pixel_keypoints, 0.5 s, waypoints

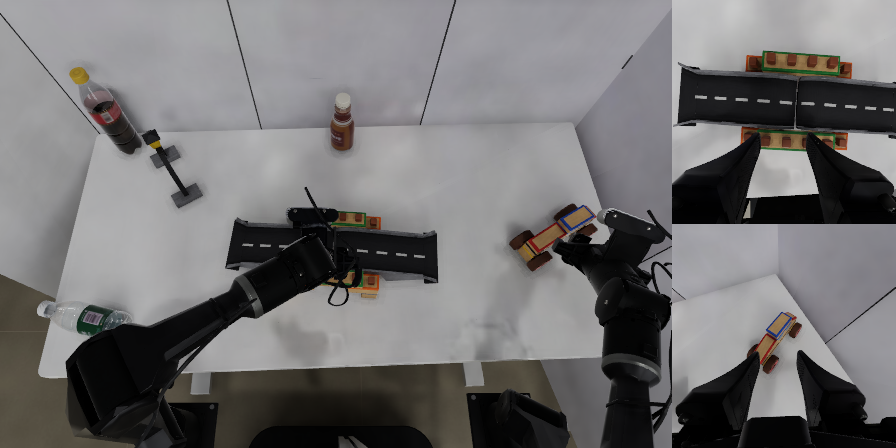R 443 37 729, 29 -31 90, 91 37 -17, 47. L -32 71 770, 2 9 100, 100 0 -2, 55. Camera 852, 0 -43 -90

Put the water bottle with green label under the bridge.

R772575500730520501772544500 L424521502456518505414531500
